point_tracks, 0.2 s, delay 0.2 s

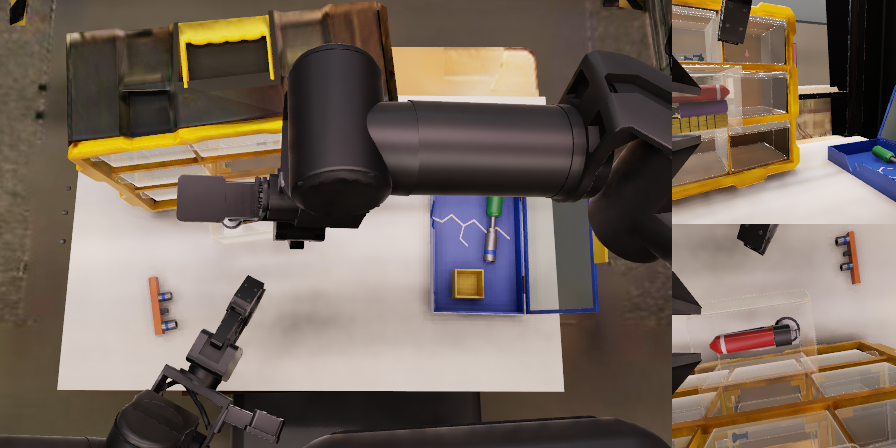R -58 -17 747, -18 4 98, 2 -100 4, 29. L -116 93 813, 45 -84 30, -7 31 95, 30. Camera 975, 0 -18 -98
0: (301.7, 204.2, 0.629)
1: (289.6, 230.2, 0.746)
2: (290.6, 191.5, 0.748)
10: (206.9, 371.1, 0.776)
11: (253.1, 295.1, 0.836)
12: (250.8, 288.0, 0.789)

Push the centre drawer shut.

0: (391.7, 241.8, 0.596)
1: (369.3, 240.9, 0.718)
2: (391.8, 206.3, 0.712)
10: (222.6, 349.0, 0.783)
11: (256.2, 270.3, 0.844)
12: (253.2, 261.7, 0.797)
